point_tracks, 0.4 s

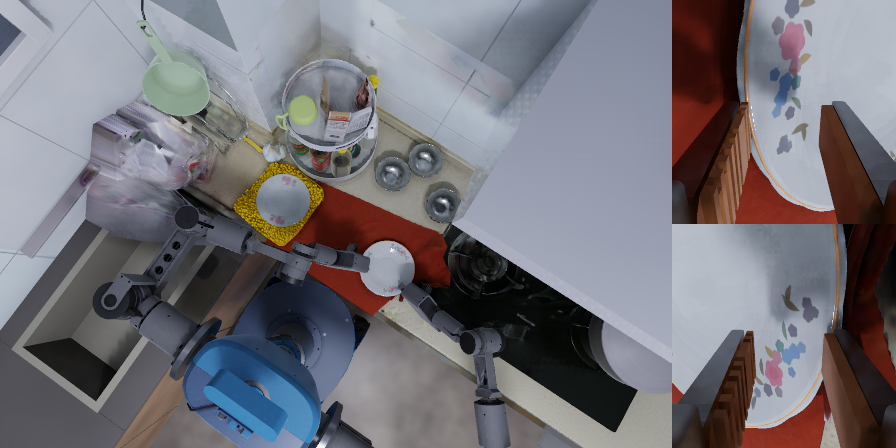R 208 203 1252, -41 -30 86, 57 65 50, 21. L 76 130 1265, 54 24 80, 82 7 -57, 21. Camera 1308, 0 -15 -99
0: (427.8, 309.1, 1.148)
1: (400.7, 286.5, 1.241)
2: (407.3, 294.2, 1.262)
10: (339.8, 259.6, 1.168)
11: (366.4, 266.9, 1.253)
12: (355.2, 265.2, 1.276)

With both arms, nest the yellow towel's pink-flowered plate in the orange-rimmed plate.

0: (429.8, 310.7, 1.147)
1: (401.9, 287.0, 1.238)
2: (409.8, 296.7, 1.263)
10: (337.3, 259.1, 1.168)
11: (365.5, 266.5, 1.250)
12: (351.5, 264.5, 1.279)
